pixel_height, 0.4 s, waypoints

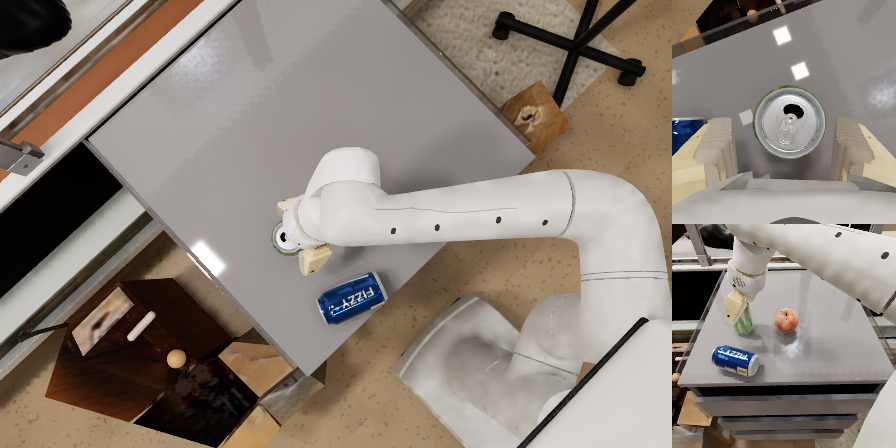R -69 909 50, -34 93 -15, -38 1 93, 99. Camera 1001, 0 100 8, 100 0 0

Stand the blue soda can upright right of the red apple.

R340251102508500493501
